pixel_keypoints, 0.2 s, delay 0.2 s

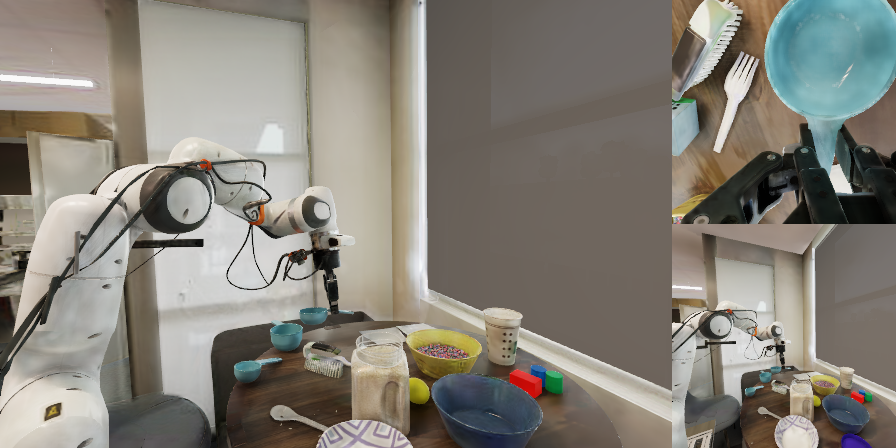R -6 240 921, 13 99 -9, -10 10 99, 22. Camera 407, -2 -100 -6

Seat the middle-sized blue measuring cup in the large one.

R470558486480621497481620474
